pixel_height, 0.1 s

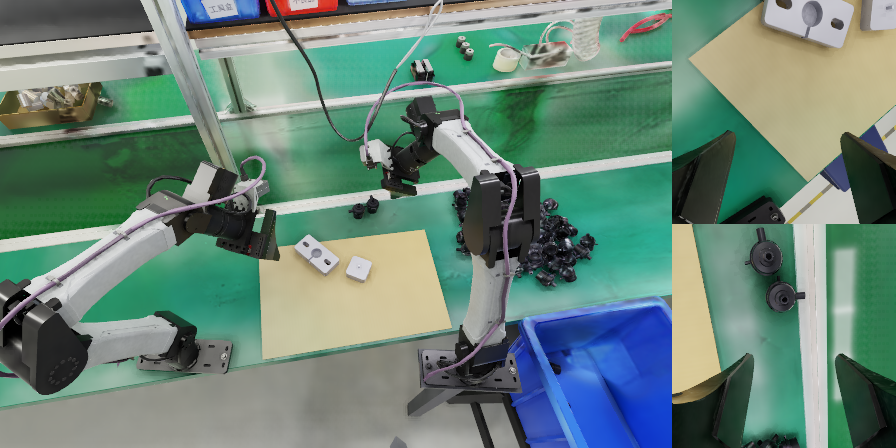R 133 717 598, -54 83 13, -8 -21 97, 67. L -174 699 394, 49 82 30, 83 -35 -43, 86. Camera 840, -1 83 55, 100 1 0

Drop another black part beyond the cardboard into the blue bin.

R365189106504478503501 L261250140500500500501
